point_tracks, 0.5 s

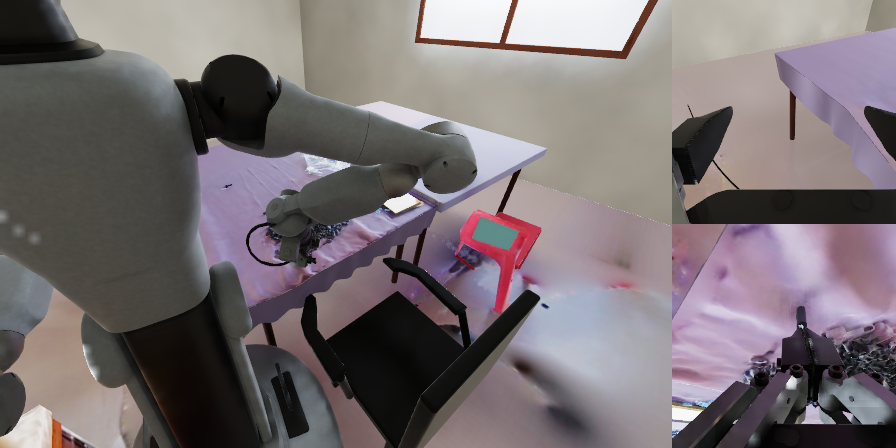R -86 91 931, 9 37 93, -98 -11 14, 2. L -763 -76 879, -29 -36 88, 95 -18 24, 98. Camera 670, 0 -79 -61
0: (302.9, 240.1, 0.820)
1: (313.3, 251.9, 0.929)
2: (306.8, 251.1, 0.932)
10: (71.4, 212.2, 0.773)
11: (113.7, 196.7, 0.894)
12: (69.6, 202.7, 0.865)

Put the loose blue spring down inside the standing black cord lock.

0: (302.9, 240.2, 0.820)
1: (315.6, 252.3, 0.928)
2: (304.6, 250.9, 0.933)
